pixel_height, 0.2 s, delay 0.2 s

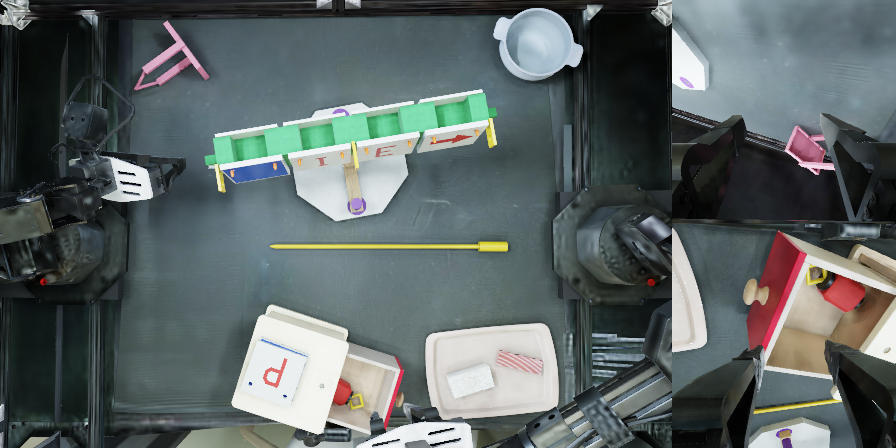R 72 716 -253, -18 98 2, -98 -18 -12, 39. L -289 759 131, 41 78 46, -91 38 16, 62. Camera 862, -1 100 4, 100 1 0

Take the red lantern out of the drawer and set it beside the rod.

R375418151493437496501 L163161103500500500500
